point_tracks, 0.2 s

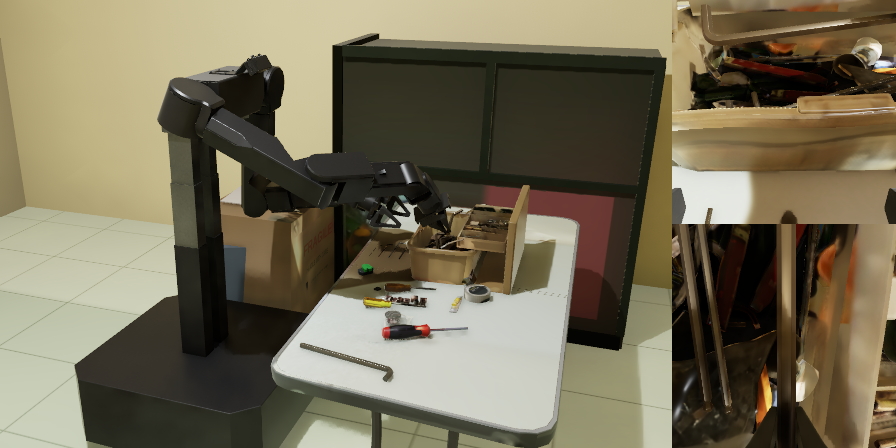R 302 14 1985, 54 68 50, 84 -43 -33, 9. L 194 -15 2142, 87 47 -17, -35 32 -88, 99. Camera 818, 0 -94 -34
0: (425.4, 198.5, 1.925)
1: (441.8, 231.4, 1.989)
2: (451.2, 226.9, 1.980)
10: (366.3, 199.9, 2.162)
11: (396.3, 225.5, 2.089)
12: (407.2, 212.6, 2.194)

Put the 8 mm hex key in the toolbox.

0: (427.4, 212.4, 1.939)
1: (444.3, 245.1, 1.999)
2: (450.8, 242.2, 1.993)
10: (366.1, 200.4, 2.164)
11: (396.0, 226.0, 2.091)
12: (406.9, 213.1, 2.196)
